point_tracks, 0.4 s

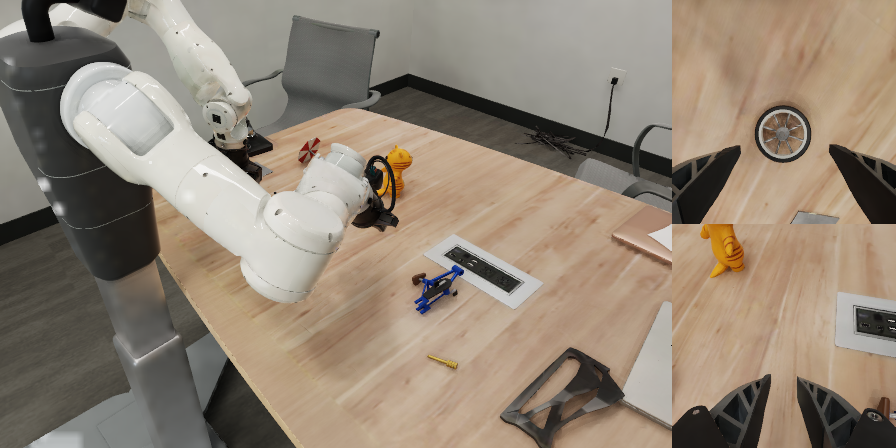R 90 8 1120, 35 35 87, 81 35 -47, 22. L -258 -90 1297, -10 68 72, -92 -33 19, 79. Camera 752, 0 -81 -58
0: (359.3, 207.3, 1.016)
1: (368.3, 224.2, 1.130)
2: (384.3, 230.9, 1.110)
10: (233.9, 152.5, 1.210)
11: (219.2, 183.1, 1.306)
12: (253.2, 195.4, 1.287)

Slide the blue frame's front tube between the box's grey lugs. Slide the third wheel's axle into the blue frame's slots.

0: (366.1, 192.2, 1.022)
1: (381.4, 220.5, 1.123)
2: (395.6, 227.7, 1.092)
10: (233.9, 152.5, 1.210)
11: (219.2, 183.0, 1.306)
12: (253.4, 195.3, 1.287)
